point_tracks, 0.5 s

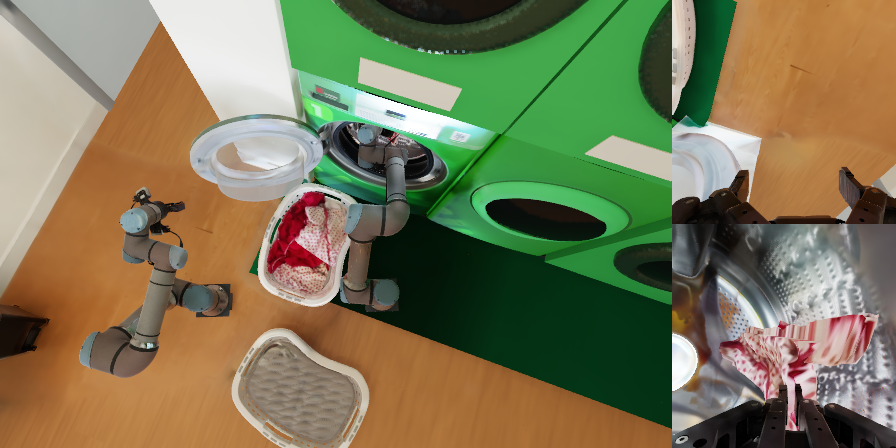R 241 -522 1843, 36 -45 81, -33 75 57, 9. L -685 -81 1540, -2 -24 97, -100 5 0, 87. Camera 2087, 0 -24 -97
0: (378.0, 124.6, 1.745)
1: (385.7, 116.3, 1.834)
2: (383.3, 121.6, 1.851)
10: (157.9, 210.3, 1.423)
11: (158.0, 205.0, 1.540)
12: (183.9, 203.7, 1.540)

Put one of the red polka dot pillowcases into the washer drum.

0: (377.8, 124.6, 1.744)
1: (386.9, 113.1, 1.824)
2: (381.9, 124.5, 1.859)
